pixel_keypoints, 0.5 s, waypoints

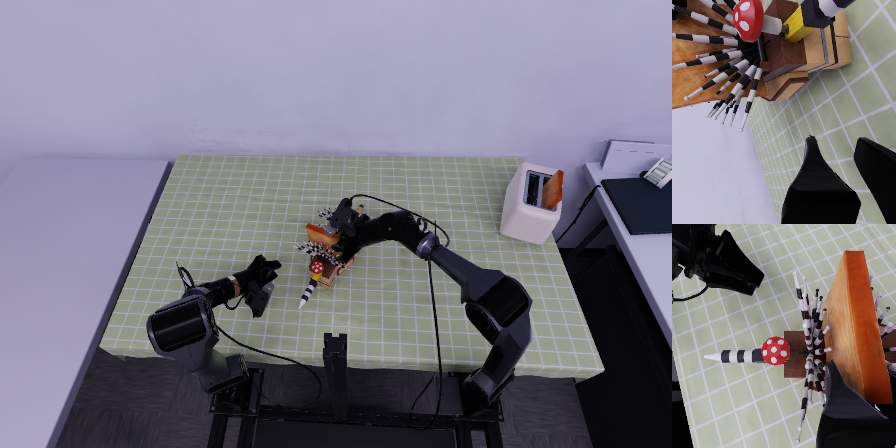R 6 49 973, -55 23 80, 43 -74 51, 24. L -171 129 1032, 65 -21 73, -34 78 53, 31. Camera 1016, -2 -57 -82

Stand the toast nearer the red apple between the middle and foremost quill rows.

R558500448522527450531502457 L403590500437579502443557498
